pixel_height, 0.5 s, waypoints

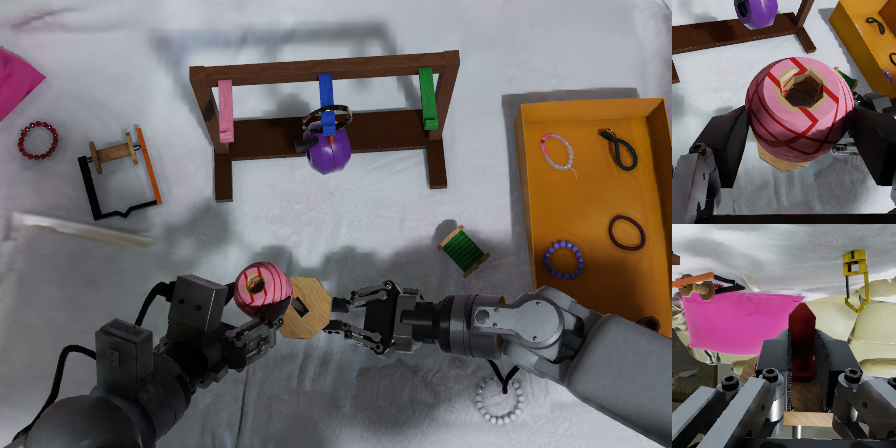R -34 1130 258, -93 33 14, -15 2 -99, 16. L -82 981 246, 47 61 64, 88 -29 -37, 62. Camera 1229, 0 95 32, 100 0 0

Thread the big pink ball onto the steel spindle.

R308313100500501500484 L265286243500499500459
